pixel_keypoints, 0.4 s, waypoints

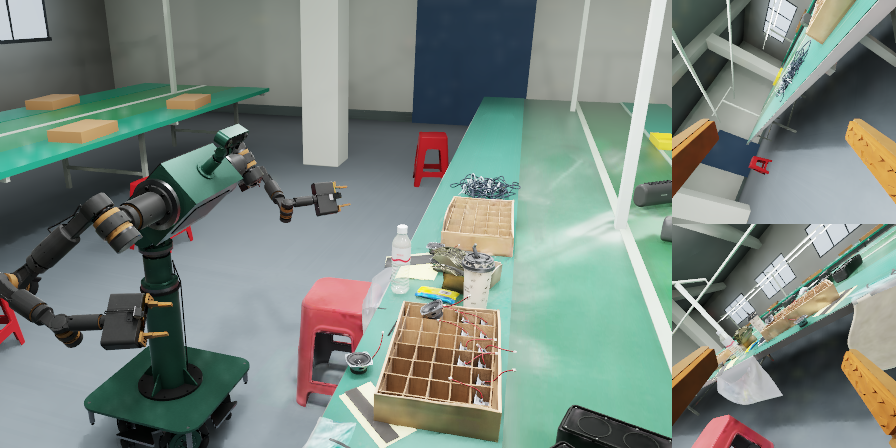R -438 244 1529, 100 -5 -6, 1 85 -53, 72. L 44 -125 2652, 90 -14 41, 19 98 -8, 72. Base. Camera 897, 0 -94 -34

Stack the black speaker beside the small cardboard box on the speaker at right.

R285645500 L485463500512473500508443500 B519493503
